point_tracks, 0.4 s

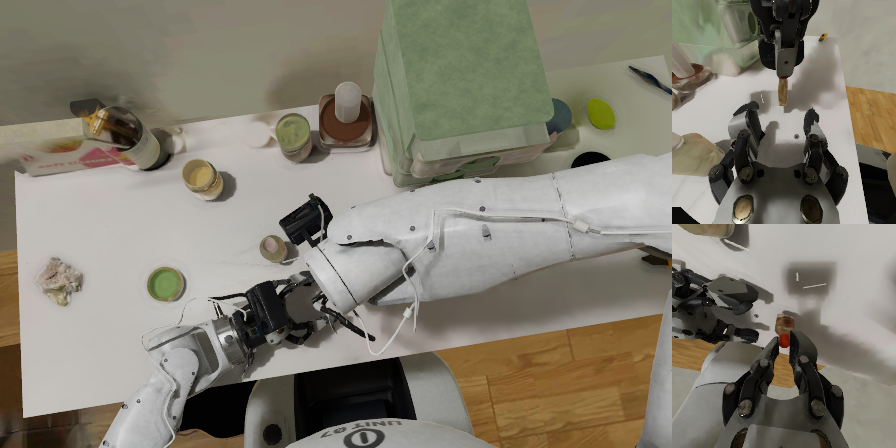R 30 85 749, 0 19 98, 81 -58 11, 14. L -17 114 787, 90 -40 19, 43 89 -17, 60. Camera 842, 0 -19 -98
0: (358.8, 272.3, 0.631)
1: (346.5, 286.0, 0.747)
2: (364.3, 272.9, 0.751)
10: (256.3, 327.8, 0.765)
11: (336.1, 318.0, 0.780)
12: (314.8, 272.4, 0.794)

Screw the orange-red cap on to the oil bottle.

0: (358.7, 272.4, 0.631)
1: (350.1, 283.4, 0.748)
2: (360.6, 275.7, 0.750)
10: (283.6, 315.0, 0.774)
11: (361.8, 305.5, 0.790)
12: (340.5, 261.0, 0.803)
